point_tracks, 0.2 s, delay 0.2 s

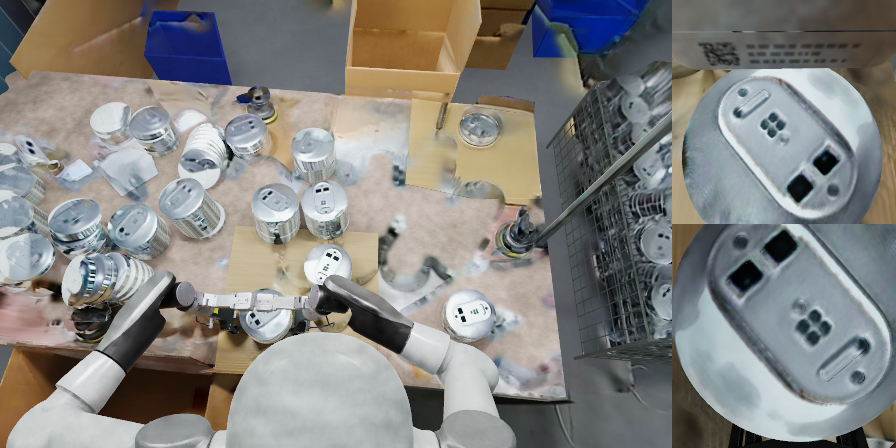R -117 268 1189, -42 36 83, 5 -91 42, 54. L -268 264 1188, 45 39 81, -4 91 -42, 52. Camera 1214, -1 -41 -91
0: (309.9, 311.0, 1.088)
1: (293.2, 332.3, 1.173)
2: (295.5, 306.1, 1.204)
10: (211.7, 308.1, 1.092)
11: (239.2, 330.7, 1.173)
12: (242.6, 305.2, 1.203)

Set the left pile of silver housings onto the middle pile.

0: (306.8, 309.5, 1.063)
1: (289.2, 330.6, 1.148)
2: (291.0, 305.4, 1.176)
10: (212.2, 306.0, 1.071)
11: (241.1, 328.7, 1.152)
12: (244.5, 303.6, 1.181)
